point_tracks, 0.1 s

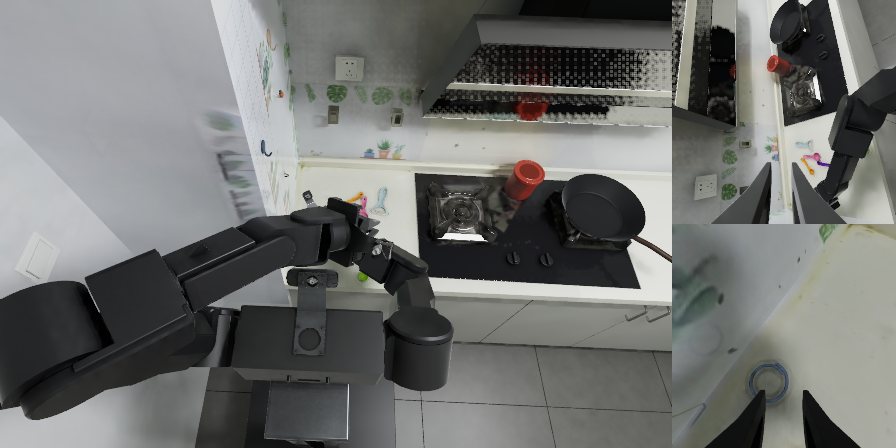R -95 -28 1414, -37 -17 91, 86 -43 27, 24. L 65 4 707, 69 -10 72, -14 95 27, 13. Camera 1271, 1 -51 -86
0: (320.4, 221.7, 1.304)
1: (303.7, 218.7, 1.408)
2: (314.7, 213.4, 1.420)
10: (324.9, 234.5, 0.621)
11: (371.2, 235.0, 0.711)
12: (374.2, 217.3, 0.703)

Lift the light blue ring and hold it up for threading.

0: (320.3, 221.5, 1.307)
1: (303.5, 218.8, 1.411)
2: (314.7, 213.4, 1.423)
10: (324.8, 234.4, 0.621)
11: (371.1, 235.1, 0.712)
12: (374.2, 216.9, 0.703)
